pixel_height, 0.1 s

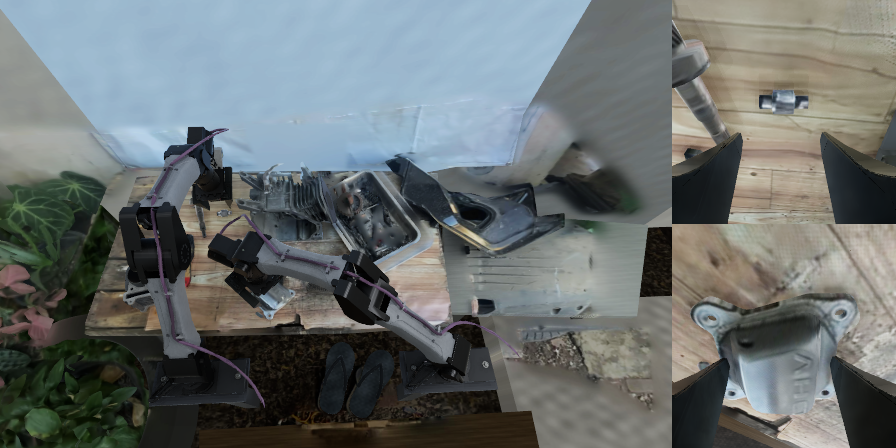R -181 904 320, -13 98 12, 65 -1 76, 75. L -342 859 570, -4 96 28, 99 1 11, 58. Camera 925, 0 86 51, 100 0 0

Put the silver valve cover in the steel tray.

R269291025500500501501 L217200085504500499501
